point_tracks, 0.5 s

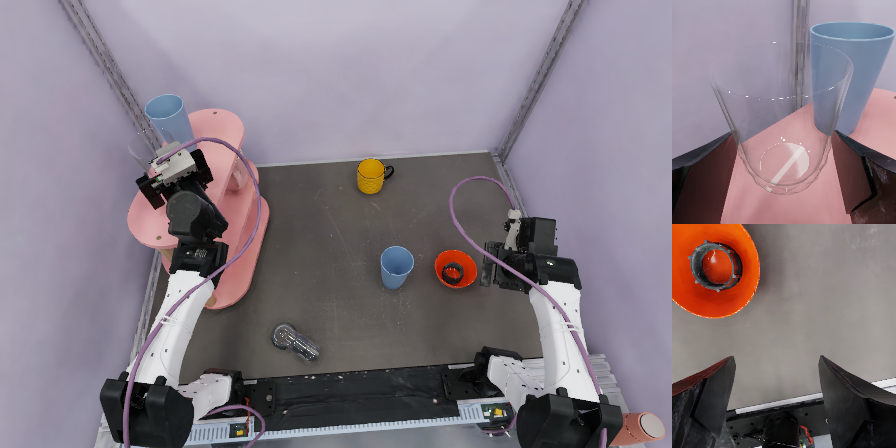R 393 136 876, 10 8 99, 99 13 -11, 67. L -346 -117 738, -62 -75 22, 77 -54 34, 75. Camera 972, -2 -54 -84
0: (518.7, 284.6, 0.757)
1: (480.3, 277.6, 0.881)
2: (517.5, 282.9, 0.871)
10: (197.2, 210.3, 0.711)
11: (187.0, 155.3, 0.754)
12: (143.6, 177.8, 0.722)

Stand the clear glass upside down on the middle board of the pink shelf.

0: (518.7, 284.6, 0.757)
1: (480.5, 277.6, 0.881)
2: (517.4, 282.8, 0.871)
10: (209.5, 211.9, 0.661)
11: (196.6, 162.1, 0.717)
12: (169.0, 165.1, 0.681)
